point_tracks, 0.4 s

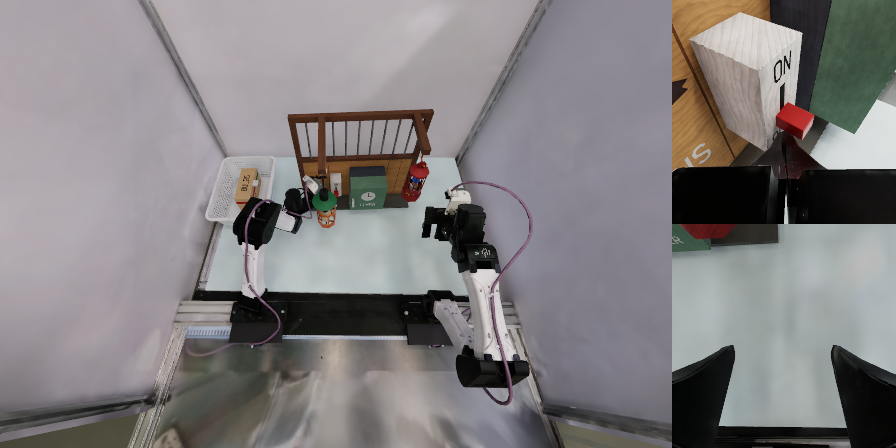R 333 2 825, 2 -43 90, 100 0 -3, 81. L -15 -121 1071, 82 -49 30, 57 69 -45, 0. Camera 961, -2 -50 -86
0: (452.3, 242.9, 0.717)
1: (422.2, 224.7, 0.827)
2: (453.6, 224.8, 0.824)
10: (308.3, 208.7, 1.035)
11: (333.8, 196.9, 1.067)
12: (331.1, 193.9, 1.076)

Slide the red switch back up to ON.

0: (452.3, 242.8, 0.717)
1: (422.1, 224.7, 0.827)
2: (453.7, 224.8, 0.824)
10: (308.3, 206.5, 1.017)
11: (334.5, 194.4, 1.045)
12: (331.8, 191.2, 1.053)
